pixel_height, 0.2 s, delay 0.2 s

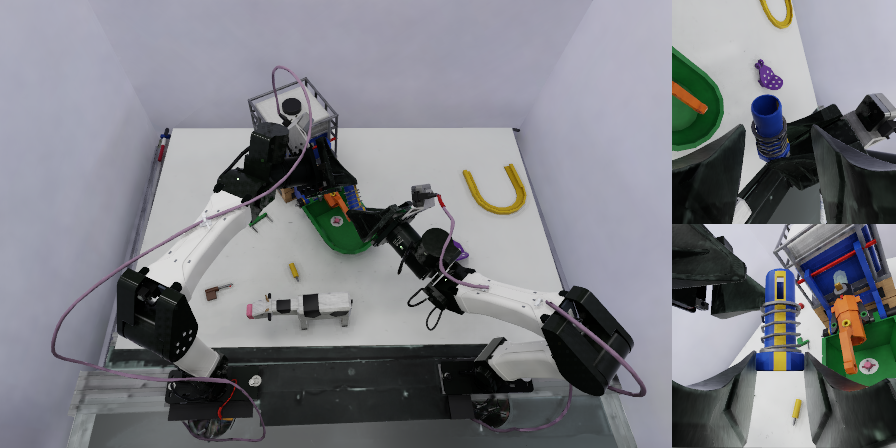R 66 731 474, -61 -10 79, 60 59 54, 38. L 28 685 518, 78 39 49, 56 -78 -28, 56. Camera 981, 2 86 52, 100 -2 0

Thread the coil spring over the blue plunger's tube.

R359211250500500500462 L334188294497501503501
